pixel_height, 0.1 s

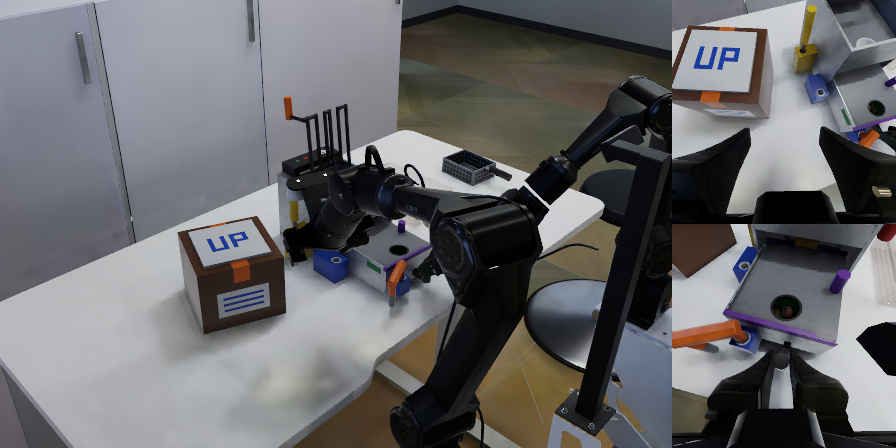R 169 713 1031, -57 74 35, 53 0 85, 17. L -27 610 924, -26 82 52, 90 0 44, 81. Camera 762, 0 52 86, 100 0 0

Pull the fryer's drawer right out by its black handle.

R441274048500501499485 L318251152500500500501
